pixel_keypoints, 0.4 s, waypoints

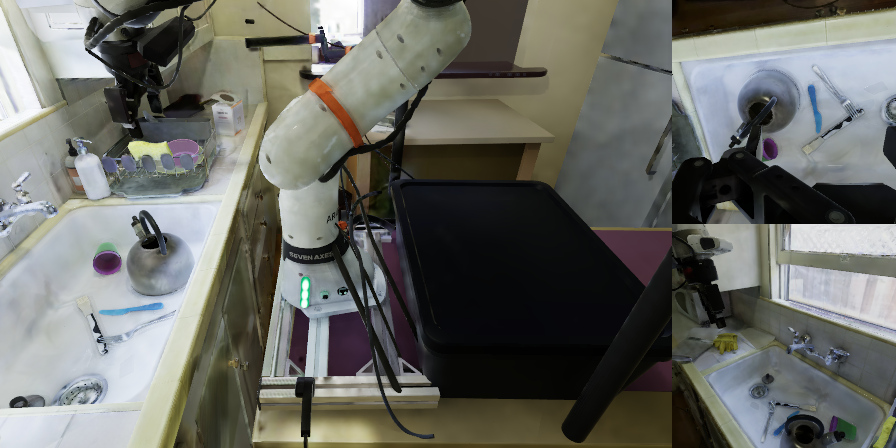R -361 -191 741, -5 69 72, -9 71 -70, 88. Camera 616, 0 -84 -54

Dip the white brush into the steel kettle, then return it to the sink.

R285304529314376504298404545
